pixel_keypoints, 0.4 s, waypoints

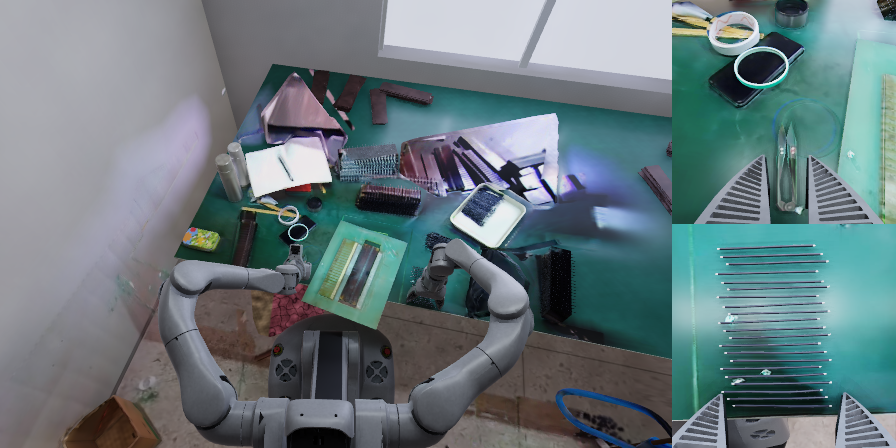R 327 295 1494, 0 56 83, 97 19 -14, 108. L -134 158 1564, 6 -3 100, 100 8 -5, 40. Camera 1420, 0 -56 -83

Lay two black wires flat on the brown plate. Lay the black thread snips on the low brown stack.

R592596502568611503605623502 L461569506473563506461561505
